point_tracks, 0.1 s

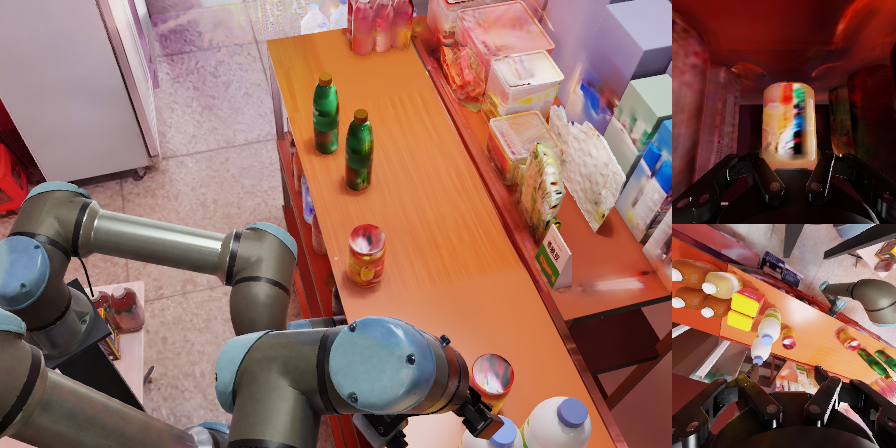R 148 192 771, 37 27 89, -62 -64 45, 88. L 195 247 1585, 94 -7 32, -25 -78 58, 75. Camera 1539, 0 -59 -80
0: (433.9, 376.9, 0.664)
1: (489.4, 416.3, 0.746)
2: (427.0, 349.7, 0.795)
10: (369.4, 328.1, 1.547)
11: (407.9, 306.3, 1.613)
12: (420.0, 339.2, 1.558)

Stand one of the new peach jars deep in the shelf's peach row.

10: (373.3, 327.9, 1.553)
11: (414.0, 312.8, 1.607)
12: (421.0, 331.8, 1.576)
